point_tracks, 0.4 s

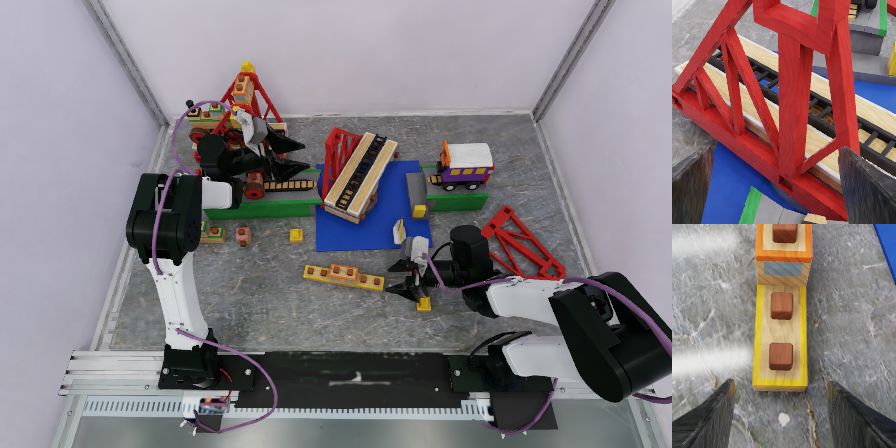R 124 125 840, -92 4 40, 17 -86 48, 44. L -82 -165 881, 96 -27 2, 25 84 -48, 60. Camera 850, -3 -49 -87
0: (445.5, 280.4, 0.792)
1: (389.2, 292.7, 0.825)
2: (392.2, 266.2, 0.856)
10: (252.8, 168.2, 0.879)
11: (305.1, 167.6, 0.862)
12: (298.3, 142.2, 0.900)

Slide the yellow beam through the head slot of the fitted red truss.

0: (440.2, 281.2, 0.803)
1: (384.7, 293.0, 0.836)
2: (388.0, 266.8, 0.867)
10: (252.7, 168.2, 0.879)
11: (305.1, 167.6, 0.862)
12: (298.2, 142.0, 0.900)
